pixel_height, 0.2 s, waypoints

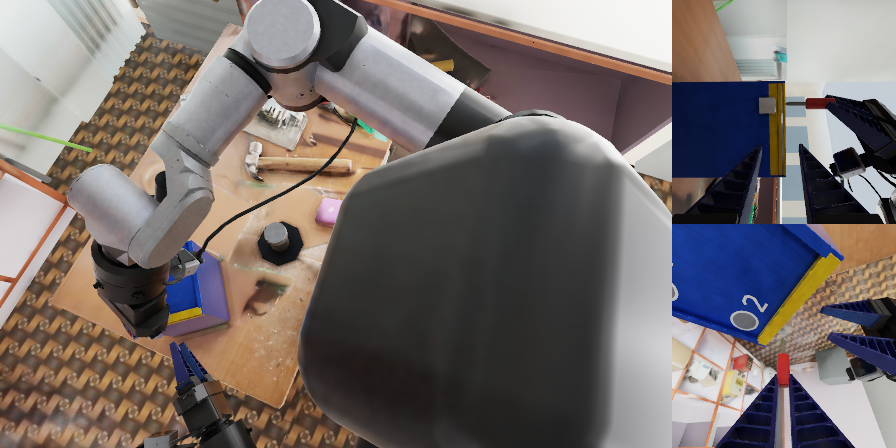R -331 649 32, -32 88 -35, 75 1 -67, 12. L -280 709 6, -57 0 82, 0 -100 0, 40. Camera 889, 0 95 32, 100 0 0

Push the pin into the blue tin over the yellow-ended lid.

R138332230500500500488 L178348180500500500501
